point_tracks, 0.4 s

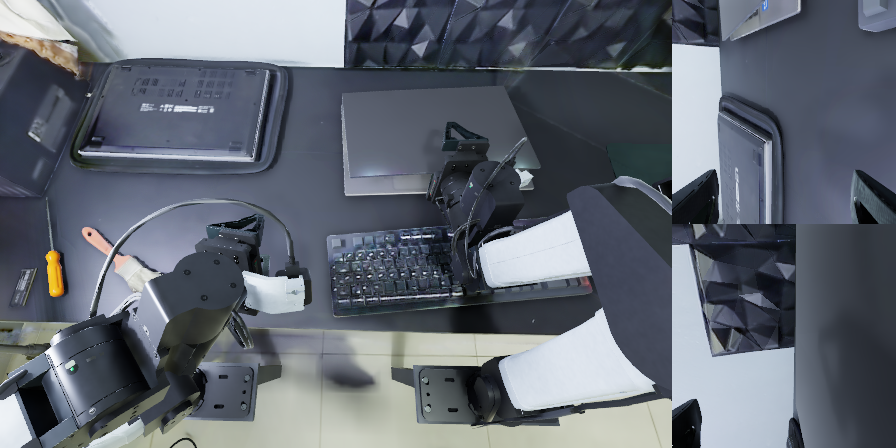R 197 -135 573, -2 -81 59, 1 59 81, 85. L -109 24 456, 25 -51 82, 0 85 53, 67. Camera 571, 0 -39 -92
0: (463.5, 199.2, 0.501)
1: (455.1, 123.2, 0.530)
2: (439.1, 169.7, 0.615)
10: (211.9, 301.1, 0.357)
11: (263.3, 265.1, 0.479)
12: (255.6, 214.7, 0.433)

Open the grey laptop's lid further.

0: (468.0, 193.9, 0.485)
1: (459.0, 115.1, 0.512)
2: (442.0, 163.1, 0.597)
10: (211.9, 301.1, 0.357)
11: (263.2, 265.0, 0.479)
12: (255.7, 214.8, 0.433)
